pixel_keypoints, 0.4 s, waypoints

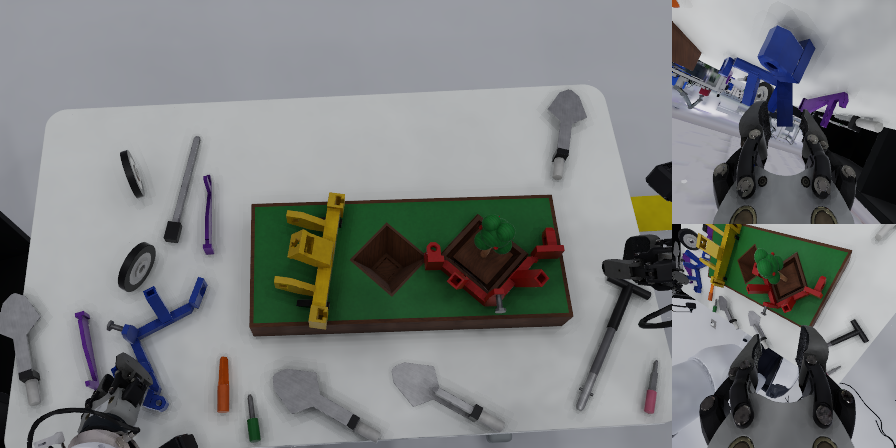R 351 49 826, -57 2 82, 80 -20 56, 45. L -304 212 954, -9 -45 89, -79 57 21, 39. Camera 1019, 0 -39 -92

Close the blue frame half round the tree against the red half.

R872564500767569499799549502 L270808506272735506304700505
